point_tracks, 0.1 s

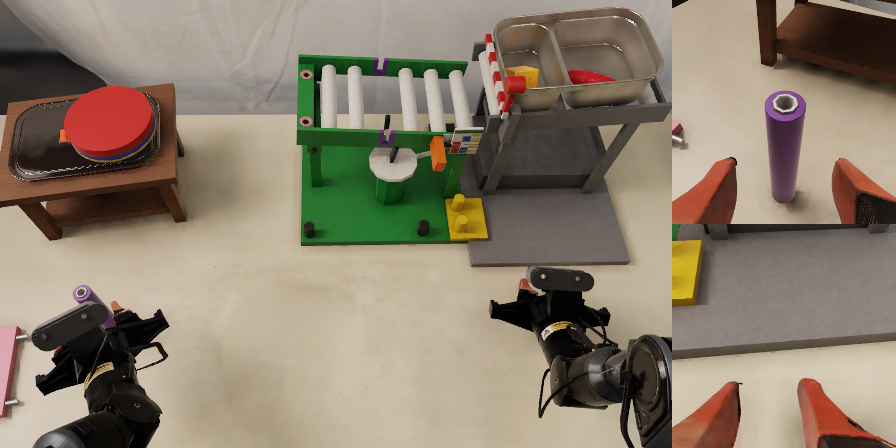R 311 99 874, 8 -41 91, 100 6 -6, 34. L -323 132 762, -47 -37 80, 84 -46 28, 51. Camera 849, 0 -51 -86
0: (558.7, 333.8, 0.765)
1: (519.7, 287.1, 0.876)
2: (555.0, 289.4, 0.872)
10: (109.7, 373.9, 0.665)
11: (121.6, 308.6, 0.771)
12: (70.8, 335.6, 0.752)

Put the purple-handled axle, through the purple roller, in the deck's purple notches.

0: (607.0, 350.0, 0.740)
1: (561.5, 297.8, 0.850)
2: (601.3, 302.8, 0.847)
10: (109.7, 373.8, 0.665)
11: (121.7, 308.5, 0.772)
12: (70.5, 335.6, 0.751)
